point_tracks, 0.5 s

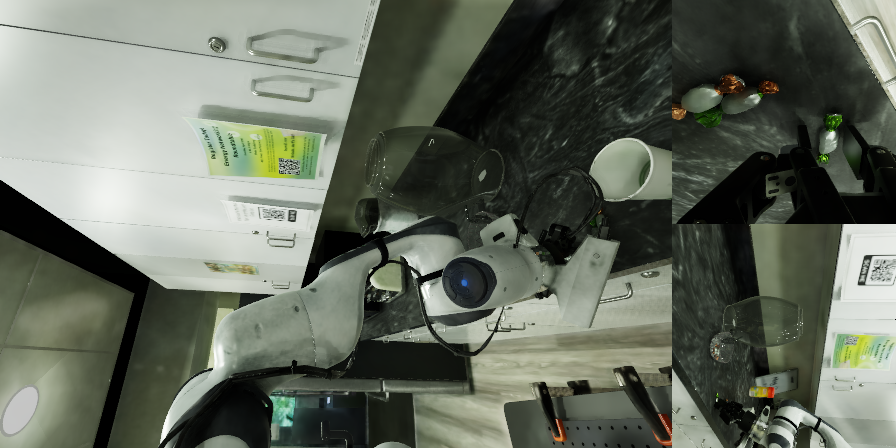R 453 64 631, 82 -4 58, -12 96 24, 31. Camera 552, -99 -9 -13
0: (540.4, 263.5, 0.562)
1: (572.3, 244.2, 0.625)
2: (564.5, 268.9, 0.638)

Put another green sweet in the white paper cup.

0: (540.6, 263.0, 0.564)
1: (570.3, 251.7, 0.631)
2: (567.3, 261.3, 0.635)
